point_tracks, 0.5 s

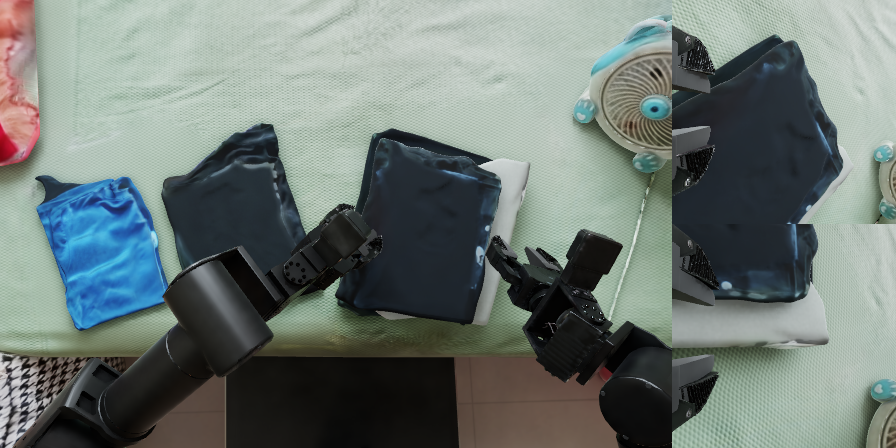R 323 41 756, 8 -45 89, 96 29 6, 45. L 48 3 740, 51 -35 78, 66 75 -9, 31. Camera 871, -1 -11 -99
0: (537.9, 285.3, 0.649)
1: (498.1, 241.4, 0.754)
2: (531.8, 251.7, 0.758)
10: (327.4, 253.5, 0.646)
11: (372.7, 236.5, 0.737)
12: (353.5, 215.0, 0.742)

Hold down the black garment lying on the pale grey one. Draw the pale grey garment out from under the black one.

0: (539.7, 284.2, 0.655)
1: (500.4, 240.1, 0.759)
2: (533.6, 250.9, 0.763)
10: (336.3, 252.0, 0.648)
11: (381.0, 235.7, 0.740)
12: (362.1, 213.8, 0.744)
